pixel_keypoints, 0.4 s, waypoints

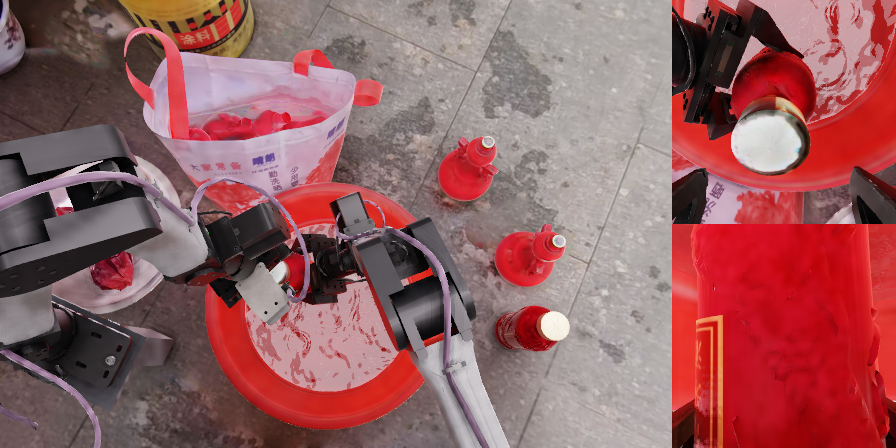R -76 99 996, -75 31 59, 21 95 -24, 77. L -119 71 855, 23 19 95, -74 67 5, 75. Camera 1146, 0 -24 -97

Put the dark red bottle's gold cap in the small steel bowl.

R509555502458559497464603507 L411561546421597540457548540
